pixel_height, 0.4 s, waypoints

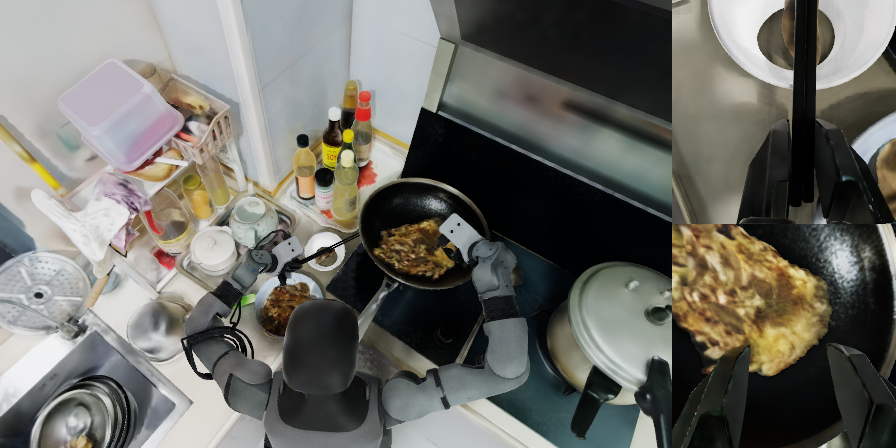R 281 805 450, -19 76 63, 72 -33 61, 41. L -90 984 483, 58 74 34, 44 7 -90, 13. Camera 1017, 1 85 53, 100 -1 0

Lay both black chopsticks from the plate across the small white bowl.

R454243213500500500501 L299264033501501500518
